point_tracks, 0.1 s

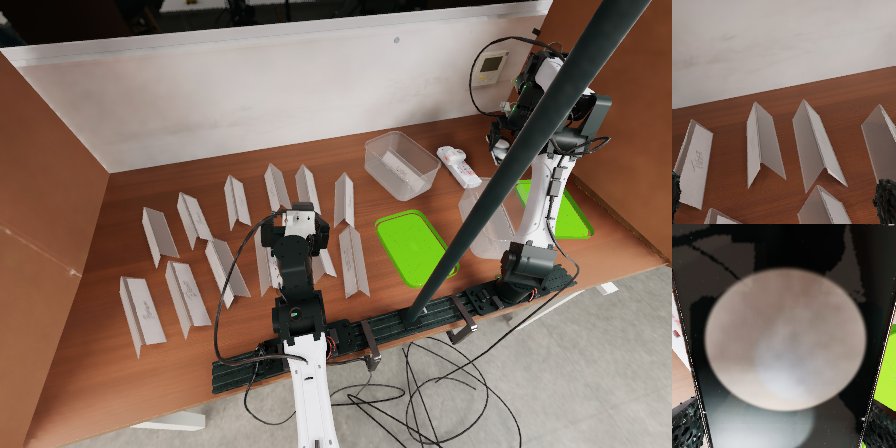R 531 -240 873, -2 66 75, 99 13 -9, 72. L -94 -15 627, -14 -72 68, 98 1 21, 90. Camera 667, 0 -61 -79
0: (523.8, 111.5, 0.783)
1: (488.6, 146.6, 0.877)
2: (518.7, 149.6, 0.869)
10: (297.0, 260.0, 0.545)
11: (318.5, 217.8, 0.638)
12: (269.8, 217.2, 0.615)

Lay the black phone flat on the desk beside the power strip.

0: (524.7, 114.5, 0.805)
1: (491.3, 147.7, 0.902)
2: (518.5, 150.3, 0.894)
10: (297.0, 260.0, 0.544)
11: (318.5, 217.7, 0.638)
12: (269.8, 217.1, 0.615)
